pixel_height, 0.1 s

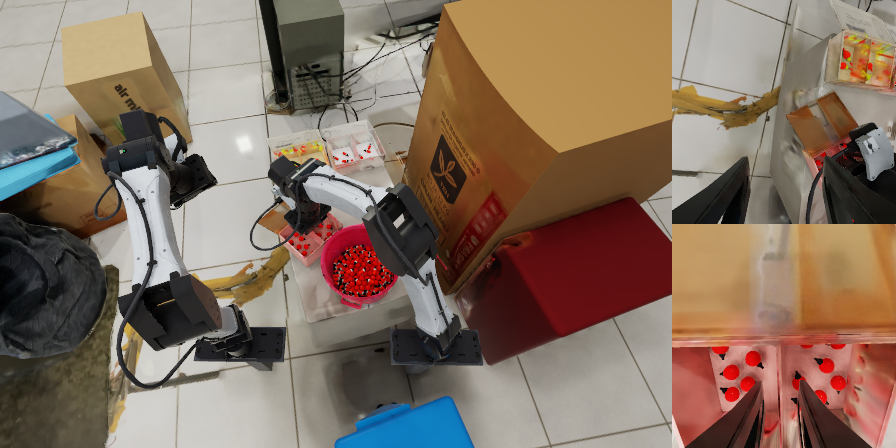R -87 860 454, -7 99 7, 71 0 71, 26. L -302 671 457, 11 89 44, 88 -29 37, 51. Camera 914, -2 88 47, 100 2 0

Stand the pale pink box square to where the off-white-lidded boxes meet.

R309230042498500498501 L203186243500500500499
